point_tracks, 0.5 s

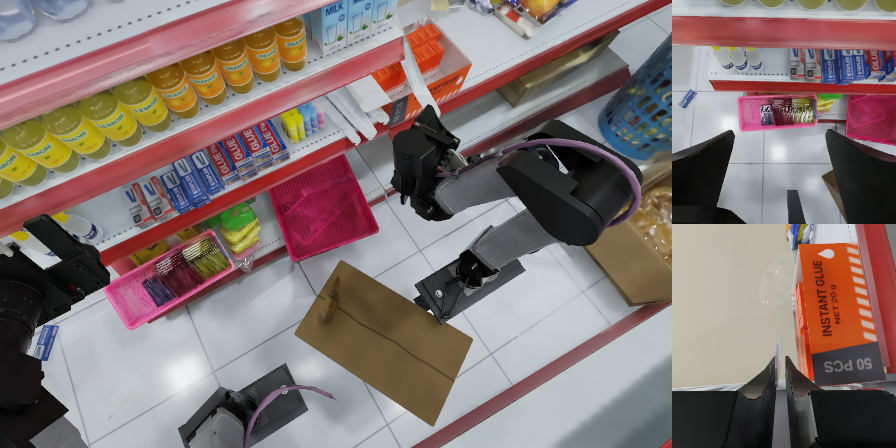R 201 -237 721, 52 -77 36, -4 40 92, 7. L -356 55 429, -43 -50 75, 86 -47 18, 87. Camera 1154, 0 -34 -94
0: (405.1, 151.6, 0.678)
1: (432.4, 107.8, 0.709)
2: (428.7, 116.8, 0.734)
10: (30.1, 339.0, 0.338)
11: (95.9, 247.0, 0.438)
12: (10.0, 289.0, 0.419)

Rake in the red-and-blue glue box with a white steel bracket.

0: (403.1, 149.7, 0.677)
1: (429.2, 106.8, 0.712)
2: (426.4, 113.4, 0.730)
10: (30.0, 338.9, 0.338)
11: (95.8, 246.9, 0.438)
12: (9.8, 288.9, 0.419)
